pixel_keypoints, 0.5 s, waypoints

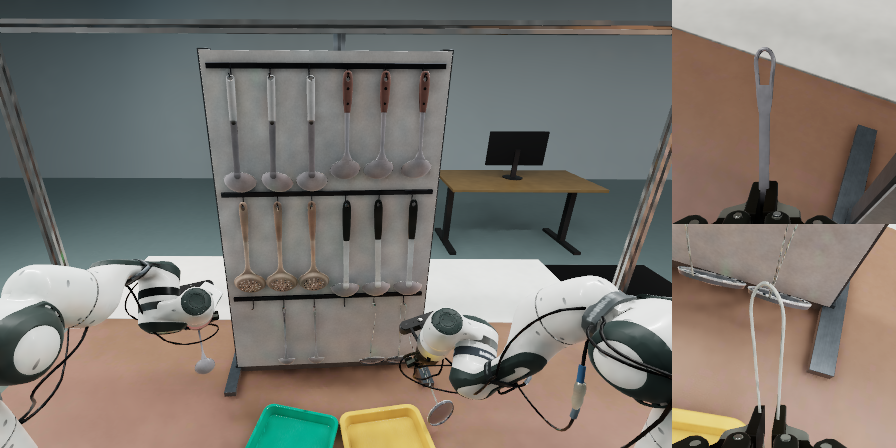R 266 435 1164, 1 58 81, 95 -27 18, 11. L -450 325 1216, -31 39 87, 90 -16 40, 6. Camera 1057, 0 -92 -38

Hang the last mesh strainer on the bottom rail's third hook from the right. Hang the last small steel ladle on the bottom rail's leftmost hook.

R533685509527682526534682521 L403683468400669474396671477
